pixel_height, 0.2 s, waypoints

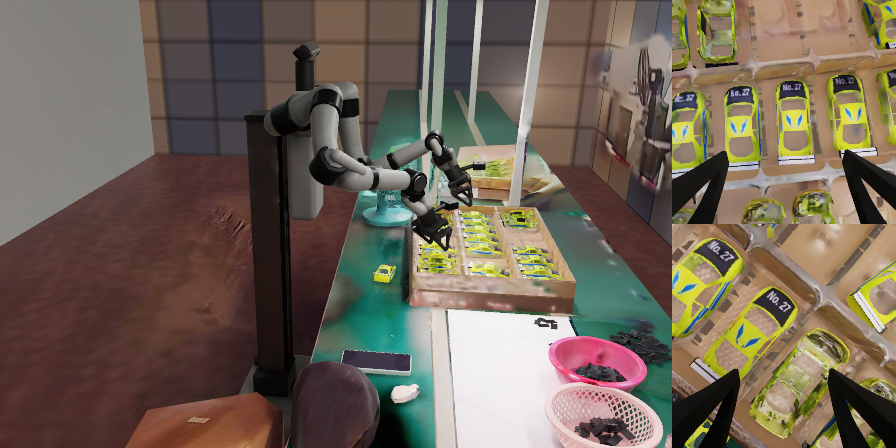R 313 706 1755, 38 90 23, 54 -1 -84, 68. L 467 659 2053, 53 84 -13, -22 0 -97, 89. Base. Camera 843, 0 34 94, 100 0 0

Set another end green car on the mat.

R446246134500514501501 L470199185
